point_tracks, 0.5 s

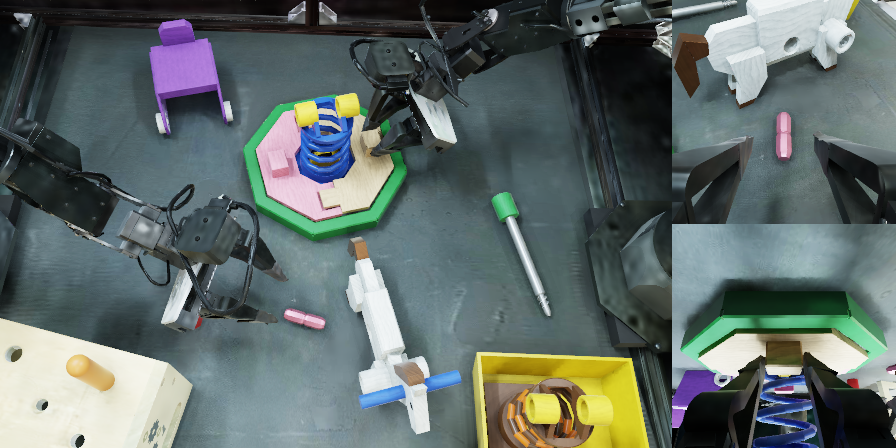R 50 -116 784, -65 48 59, 27 87 -42, 30. L -73 86 664, 80 45 39, -27 86 -43, 42. Camera 699, 5 -44 -90
0: (437.9, 86.1, 0.714)
1: (367.1, 125.9, 0.794)
2: (377.8, 155.0, 0.774)
10: (180.7, 253.2, 0.617)
11: (265.1, 321.8, 0.651)
12: (281.8, 273.7, 0.678)

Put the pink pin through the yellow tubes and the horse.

0: (439.4, 86.1, 0.712)
1: (365.4, 119.5, 0.797)
2: (381.8, 162.6, 0.767)
10: (187.7, 260.1, 0.632)
11: (269.7, 326.5, 0.667)
12: (285.7, 279.5, 0.693)
